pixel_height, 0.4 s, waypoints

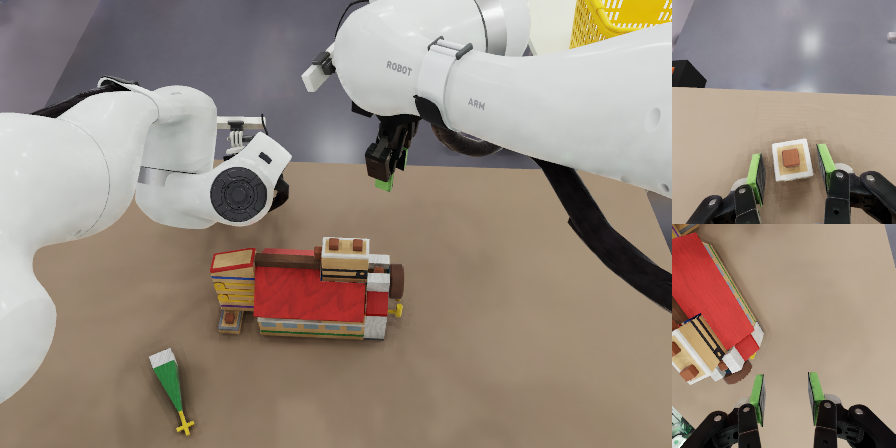R 77 558 538, -1 100 0, 46 0 89, 43. L -171 756 693, -15 71 69, 98 1 20, 52. Camera 778, 0 78 62, 100 0 0

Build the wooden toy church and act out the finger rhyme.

R392172221500499500501 L244185021500500500496
